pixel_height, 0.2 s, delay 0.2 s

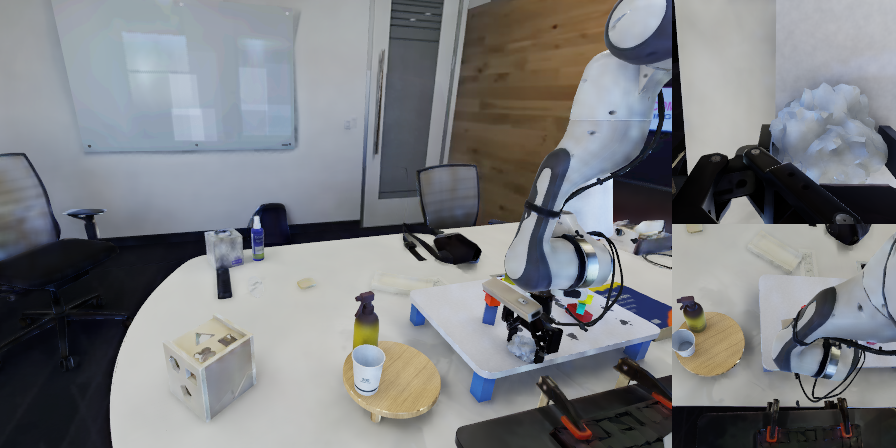R 464 554 678, 2 100 -3, -30 3 95, 77. Camera 662, 1 34 94, 100 -3 0

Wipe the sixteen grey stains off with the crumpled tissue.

R541349108498502500460
